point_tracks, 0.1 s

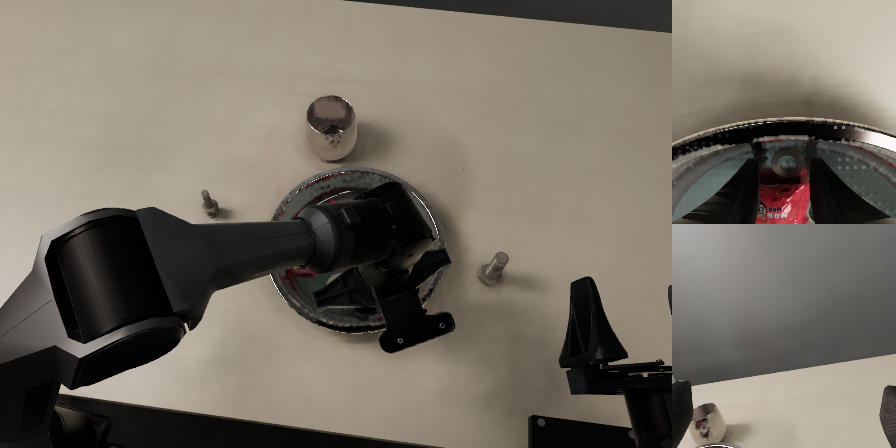R 261 62 514, -7 -92 38, 95 6 31, 100. L 54 95 746, 1 41 91, -95 30 -13, 27. Camera 741, 0 -42 -91
0: (676.7, 442.6, 0.468)
1: (579.9, 294.5, 0.495)
2: (688.8, 297.0, 0.533)
10: (385.4, 266.0, 0.636)
11: (361.4, 305.0, 0.743)
12: (396.1, 293.3, 0.749)

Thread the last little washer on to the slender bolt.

0: (676.9, 442.5, 0.468)
1: (580.1, 294.4, 0.495)
2: (689.0, 296.9, 0.533)
10: (383.4, 269.4, 0.649)
11: (358.9, 307.9, 0.755)
12: (393.3, 296.6, 0.762)
